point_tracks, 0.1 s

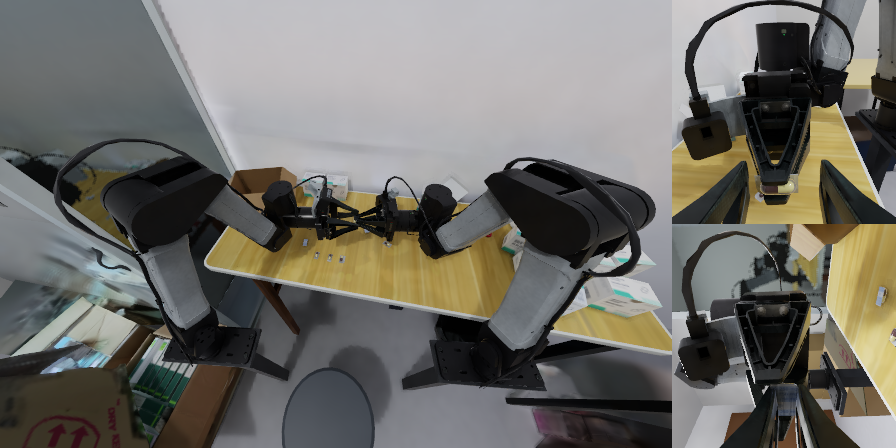R 62 -11 539, -100 -3 7, 4 67 74, 15. L 44 -13 530, 100 3 -8, -8 76 -65, 46. Camera 553, -4 -65 -76
0: (406.4, 221.0, 0.530)
1: (359.9, 215.2, 0.526)
2: (359.3, 224.3, 0.552)
10: (307.2, 217.6, 0.540)
11: (352.7, 228.8, 0.508)
12: (353.4, 209.6, 0.551)

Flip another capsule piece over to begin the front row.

0: (406.4, 221.0, 0.530)
1: (359.8, 216.2, 0.529)
2: (359.3, 223.4, 0.549)
10: (308.8, 219.1, 0.548)
11: (353.9, 230.1, 0.519)
12: (354.0, 211.2, 0.563)
